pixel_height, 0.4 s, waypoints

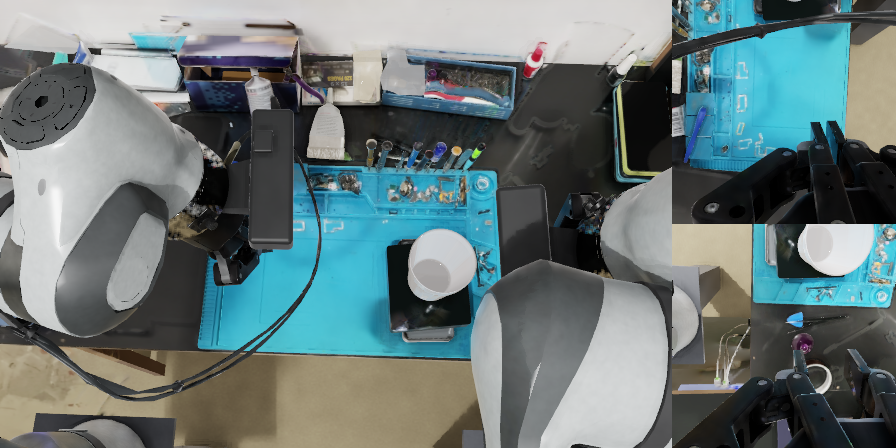R 227 634 146, 0 99 13, -1 -13 99, 32. L -85 689 198, 29 96 0, 1 0 -100, 7. Camera 963, 0 95 30, 100 0 0

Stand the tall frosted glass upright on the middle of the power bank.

R565278333500499500499 L260243274500500500499
